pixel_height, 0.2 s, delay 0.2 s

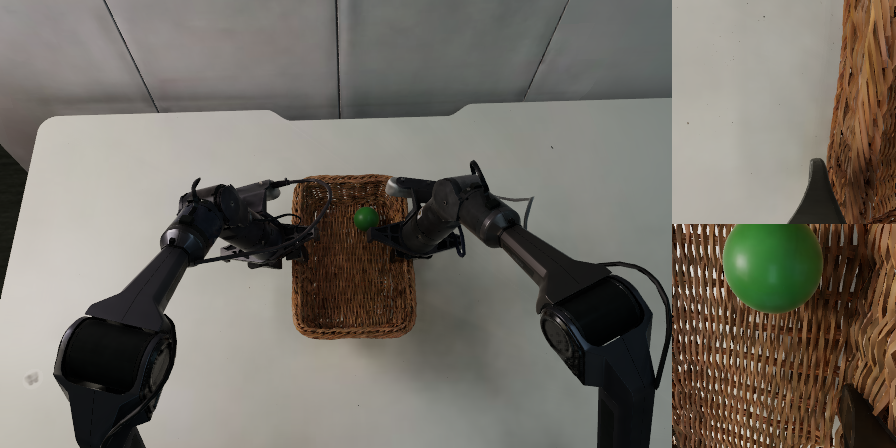R 99 947 381, -30 95 -1, 95 30 3, 12. L -87 905 360, 38 92 5, 92 -38 5, 42. Camera 1036, -1 91 42, 100 1 0

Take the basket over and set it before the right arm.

R418256086500501499488 L258260166515504505501
